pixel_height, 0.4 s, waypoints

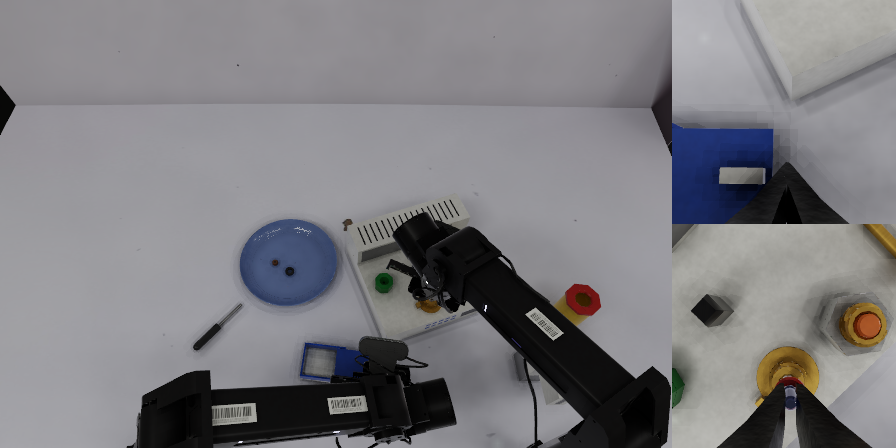R 169 776 334, 12 96 26, 90 1 -45, 7. L 78 837 215, 6 82 57, 99 1 -12, 2. Camera 877, 0 85 52, 100 1 0

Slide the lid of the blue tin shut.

R433296082500500500493 L366366039500500499499
